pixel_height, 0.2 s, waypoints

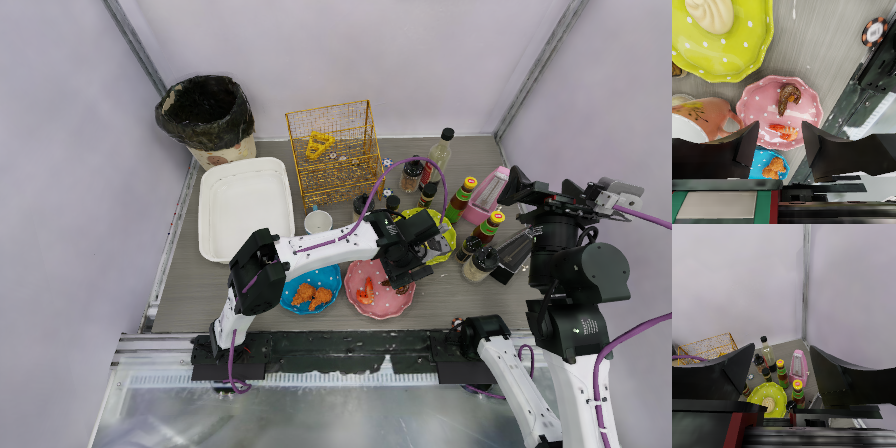R 353 427 337, 24 -27 93, 97 12 -22, 88. L 138 751 295, 37 92 11, 29 -1 -96, 68. Camera 849, -2 86 51, 100 3 0

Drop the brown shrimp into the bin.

R544178423 L399275092499508505499
